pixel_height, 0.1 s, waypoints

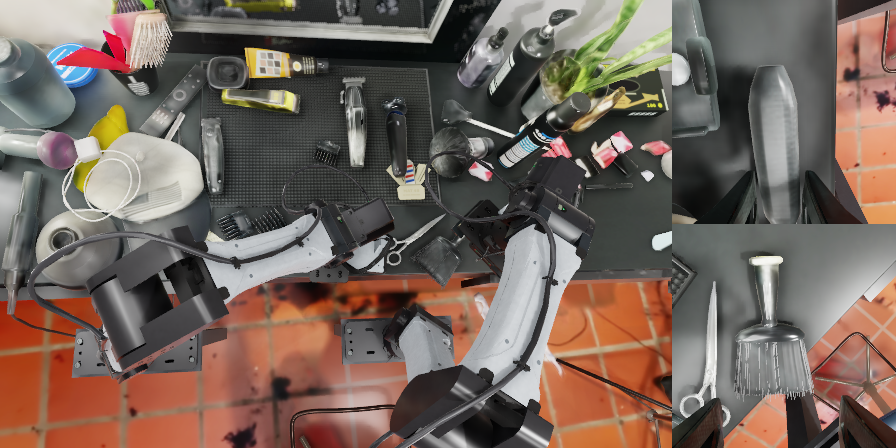R 317 683 131, 10 99 9, 69 -1 -72, 59. L 78 802 114, 11 99 -1, -3 -1 -100, 25. Camera 814, 11 97 22, 99 -11 0

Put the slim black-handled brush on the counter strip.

R478242131501499500501 L331260014500500500512
